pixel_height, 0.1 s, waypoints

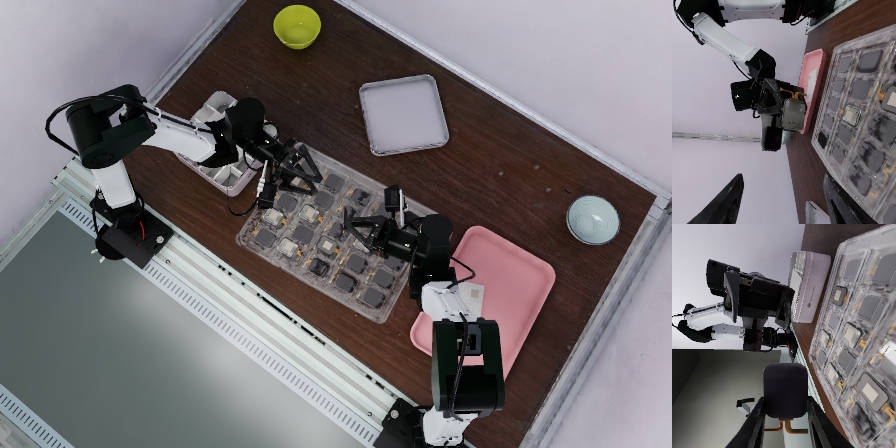R 31 1039 301, -90 15 41, 18 98 4, 33. L -44 1021 383, 81 10 -58, -18 98 -7, 64. Camera 1175, 0 96 28, 100 0 0

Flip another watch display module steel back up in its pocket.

R348213166497511519489 L326189169507509480492
